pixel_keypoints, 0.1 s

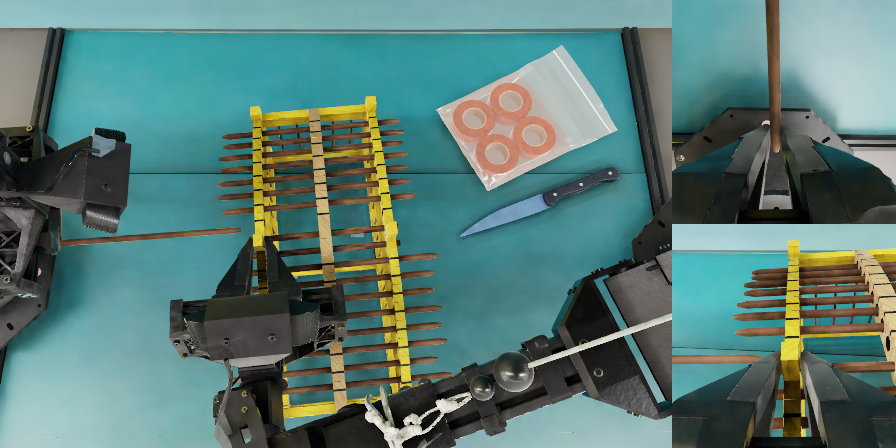R -75 23 521, -11 -81 58, 99 -9 7, 9. L -285 17 543, -2 38 92, 8 92 -38, 4. Camera 694, -1 -29 -96

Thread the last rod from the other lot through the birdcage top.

R429712525417542525437540523 L154441488223534492226507489
